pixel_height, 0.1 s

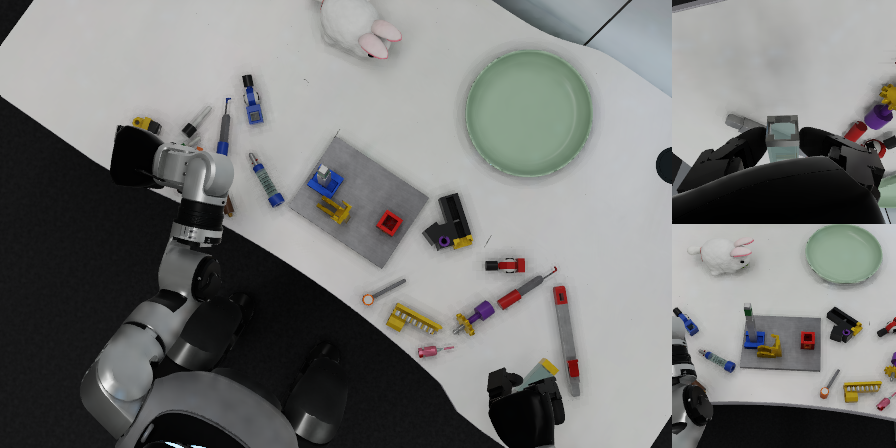R 280 1314 -146, 36 87 34, -69 0 72, 24, tips -10 59 134, -11 91 131, -47 33 64. L -271 1334 218, 14 96 24, -92 5 38, 25, tips 5 65 124, 7 97 131, 44 39 55. Camera 1392, 0 100 7, 100 0 0

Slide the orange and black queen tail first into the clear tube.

R528389077500500500476i500500500 L177175040479502514498t500500500i500500500
